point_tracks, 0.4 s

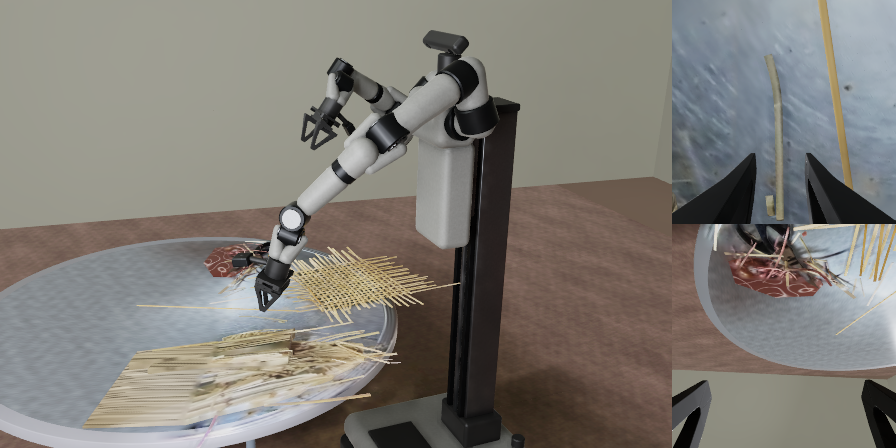R -75 -233 2107, -53 84 13, 33 35 -88, 89. L -172 197 1817, -30 87 40, 26 -32 91, 29. Camera 847, 0 -94 -34
0: (332.1, 105.5, 2.092)
1: (303.9, 137.1, 2.155)
2: (315.4, 146.6, 2.059)
10: (279.1, 263.1, 1.769)
11: (269.0, 300.5, 1.839)
12: (262.1, 309.0, 1.794)

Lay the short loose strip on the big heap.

10: (279.5, 267.1, 1.771)
11: (269.2, 304.1, 1.841)
12: (262.1, 312.9, 1.795)
